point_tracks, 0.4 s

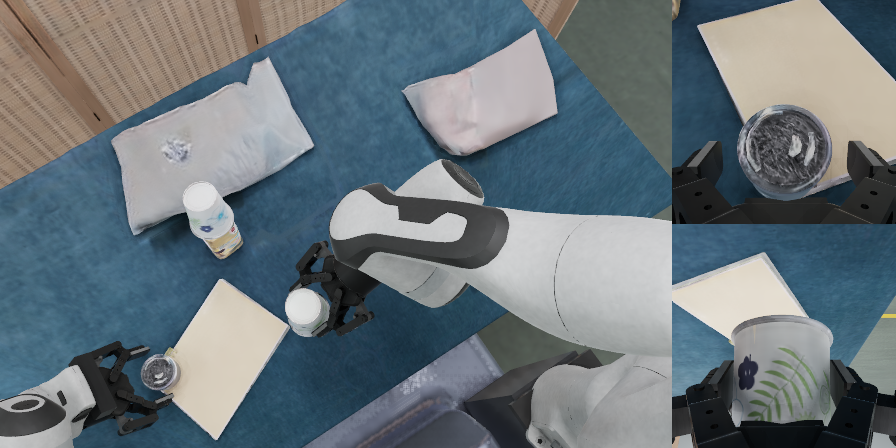R -41 131 967, -60 57 56, 53 81 -25, 60. L -298 250 1054, 61 -13 79, 53 80 -28, 81. Camera 1124, 0 -30 -95
0: (358.2, 267.9, 0.900)
1: (295.4, 288.2, 0.977)
2: (322.8, 332.4, 0.957)
10: (89.8, 399.8, 0.960)
11: (169.6, 401.7, 1.040)
12: (142.2, 348.7, 1.068)

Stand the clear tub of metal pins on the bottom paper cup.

0: (358.2, 267.8, 0.901)
1: (295.5, 288.2, 0.977)
2: (322.8, 332.4, 0.957)
10: (93.2, 399.7, 0.963)
11: (165.4, 386.6, 1.051)
12: (151.6, 360.6, 1.064)
